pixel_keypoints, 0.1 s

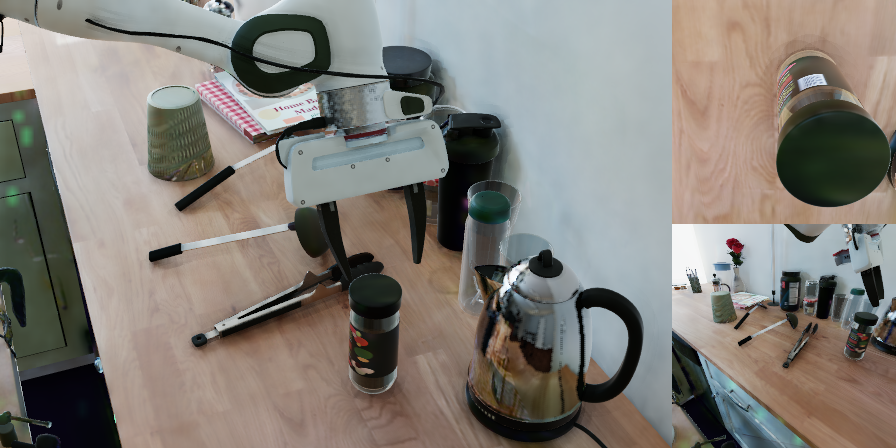R 55 43 1097, 17 97 15, 93 -21 29, 86. Camera 893, 0 -81 -58

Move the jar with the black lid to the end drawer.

R520432536497584536573557536
